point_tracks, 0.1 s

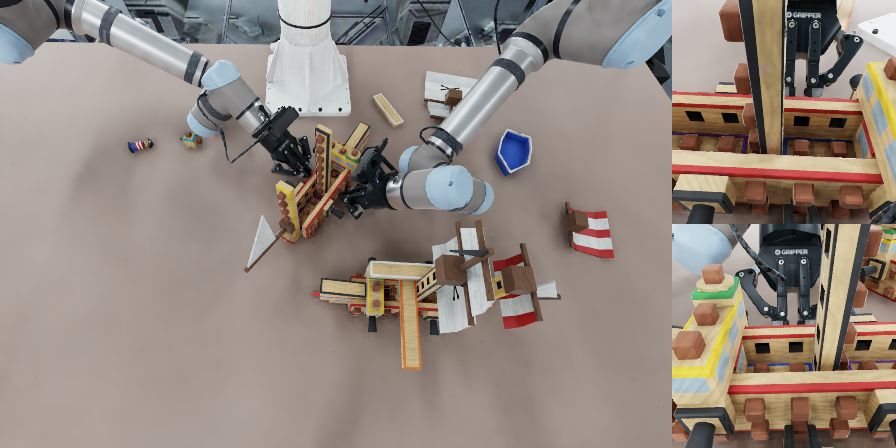R -69 -127 807, 63 65 42, -54 76 -37, 13. L 25 -71 785, -60 -2 80, 50 -79 35, 13. Camera 704, 5 -42 -91
0: (277.5, 141.0, 0.757)
1: (313.4, 171.6, 0.813)
2: (306.2, 180.4, 0.801)
10: (379.3, 193.5, 0.689)
11: (349.1, 191.4, 0.790)
12: (342.7, 201.3, 0.779)

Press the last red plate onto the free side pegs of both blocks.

0: (277.6, 141.0, 0.757)
1: (312.1, 173.3, 0.811)
2: (307.7, 178.6, 0.803)
10: (377.5, 193.0, 0.689)
11: (346.4, 192.7, 0.789)
12: (342.5, 198.7, 0.781)
